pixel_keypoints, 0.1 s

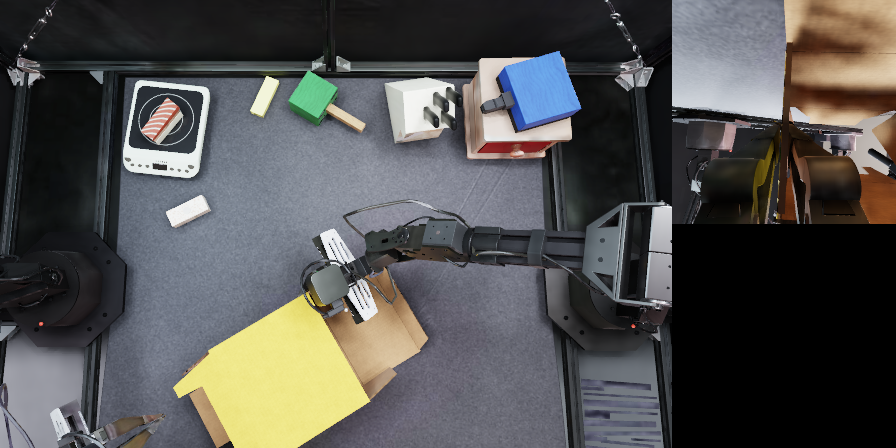R -55 123 779, -73 44 52, 47 88 -8, 3. L -248 270 634, 64 -23 73, -47 -87 14, 0. Camera 857, 0 -14 -99

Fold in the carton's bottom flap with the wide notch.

R520567505466600506470614507 L248840538332750529339774528
